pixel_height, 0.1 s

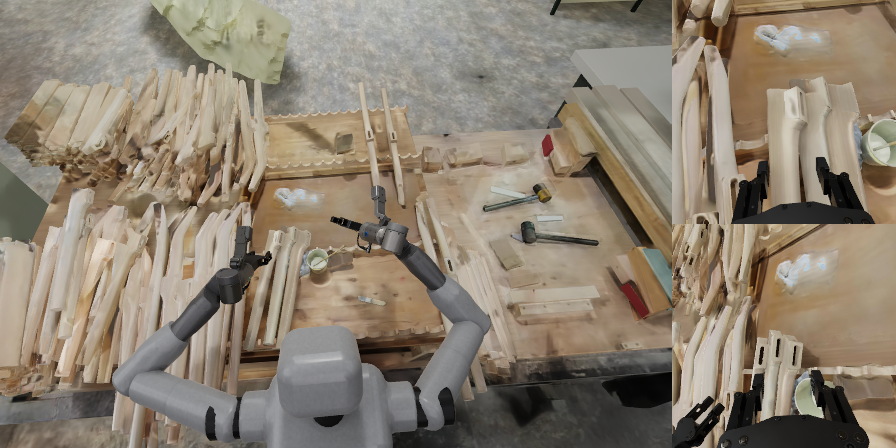R 10 959 656, -57 56 60, 76 64 12, 47. L -257 1039 580, 13 64 76, 99 -10 -8, 48. Camera 1206, 0 83 56, 100 0 0

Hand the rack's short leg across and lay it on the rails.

done
